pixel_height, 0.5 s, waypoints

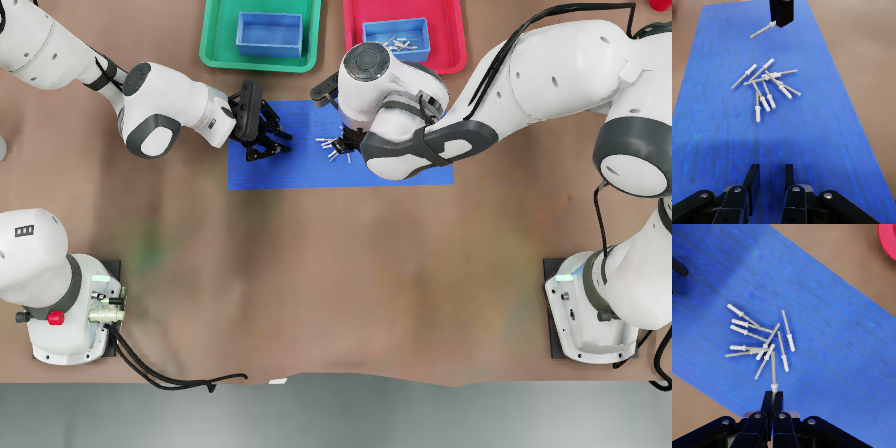R 36 1185 446, 0 100 0, 80 0 61, 4. L -126 1240 471, 69 72 -7, -11 0 -99, 24. Camera 1257, -1 97 23, 100 1 0

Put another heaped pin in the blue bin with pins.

R367123093500486500496 L285143015499500500501
